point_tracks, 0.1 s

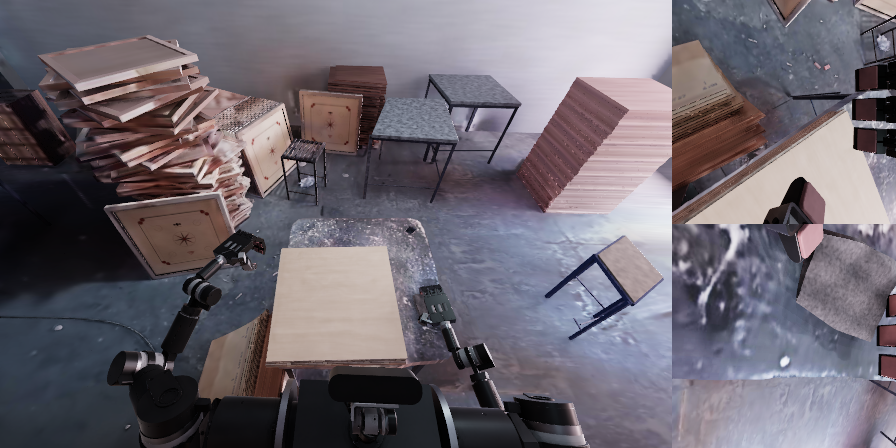R 465 448 1387, -68 2 73, 66 -41 63, 95, tips -35 87 164, 23 191 211, 12 214 186, 12 233 155. L -388 175 1280, 91 24 33, 23 37 -90, 80, tips -28 -96 160, -7 -179 186, -13 -203 163, -12 -221 132. Camera 1344, 1 -67 -74
0: (449.1, 316.2, 1.299)
1: (420.9, 317.9, 1.351)
2: (431.0, 304.2, 1.423)
3: (-0.035, 0.087, 0.164)
4: (0.023, 0.191, 0.211)
5: (0.012, 0.214, 0.186)
6: (0.012, 0.233, 0.155)
10: (228.2, 255.7, 1.241)
11: (254.1, 266.1, 1.235)
12: (255.0, 255.6, 1.325)
13: (-0.028, -0.096, 0.160)
14: (-0.007, -0.179, 0.186)
15: (-0.013, -0.203, 0.163)
16: (-0.012, -0.221, 0.132)

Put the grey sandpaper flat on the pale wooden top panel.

0: (450.1, 315.1, 1.290)
1: (421.7, 316.9, 1.342)
2: (431.8, 303.1, 1.414)
3: (-0.036, 0.086, 0.165)
4: (0.024, 0.191, 0.211)
5: (0.013, 0.215, 0.186)
10: (228.2, 255.7, 1.241)
11: (254.1, 266.0, 1.235)
12: (255.0, 255.6, 1.325)
15: (-0.012, -0.204, 0.163)
